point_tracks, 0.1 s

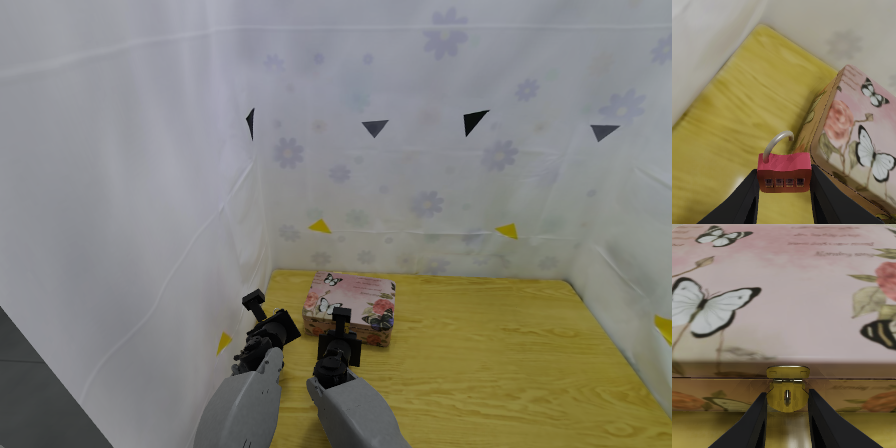R 22 288 871, 17 -13 98, 98 10 -15, 25. L -136 238 819, 1 -6 100, 87 -50 -4, 31. Base. Camera 776, 0 -83 -55
0: (337.0, 357.6, 0.753)
1: (336.0, 332.6, 0.874)
2: (353.0, 335.1, 0.867)
10: (270.9, 340.4, 0.699)
11: (289.6, 315.3, 0.818)
12: (271.9, 325.3, 0.820)
base: (0.000, 0.000, 0.000)

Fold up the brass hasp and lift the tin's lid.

0: (336.3, 349.9, 0.746)
1: (335.2, 332.0, 0.868)
2: (351.4, 334.5, 0.862)
10: (270.9, 340.4, 0.699)
11: (287.7, 316.4, 0.818)
12: (273.9, 324.2, 0.819)
